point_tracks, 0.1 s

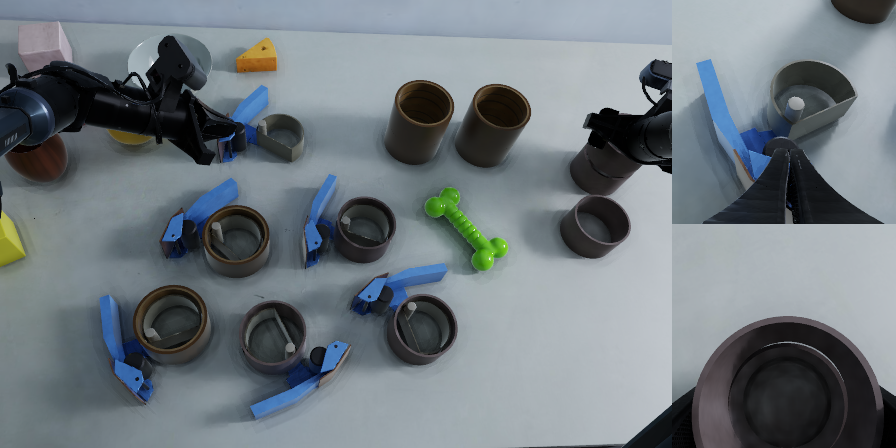R 427 -118 803, 11 -6 99, 93 36 -8, 81. L -159 -140 780, 67 1 74, 51 71 -48, 2. Camera 704, 9 -46 -88
0: (664.6, 136.1, 0.684)
1: (591.7, 132.3, 0.807)
2: (657.9, 155.8, 0.799)
10: (147.6, 112.5, 0.691)
11: (228.4, 131.2, 0.775)
12: (222.1, 121.7, 0.785)

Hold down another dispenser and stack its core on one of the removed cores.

0: (662.7, 137.9, 0.686)
1: (593.2, 135.3, 0.809)
2: (652.4, 156.3, 0.802)
10: (148.2, 116.3, 0.697)
11: (227.5, 135.8, 0.782)
12: (221.3, 126.6, 0.792)
